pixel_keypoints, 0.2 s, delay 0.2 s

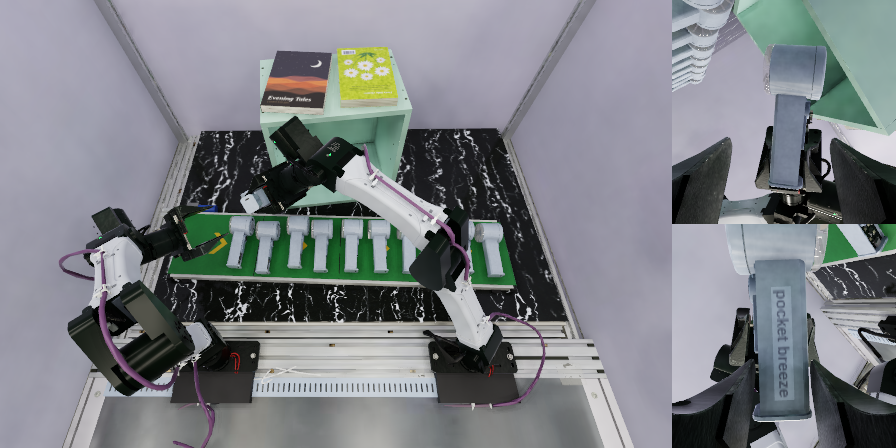R -180 -53 724, -66 23 72, 48 86 16, 37. L -284 -4 755, 62 -35 71, -39 -92 -11, 67. Camera 853, -1 -51 -86

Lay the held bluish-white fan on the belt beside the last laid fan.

R444443513409466504414477494 L334523494373463490393517492
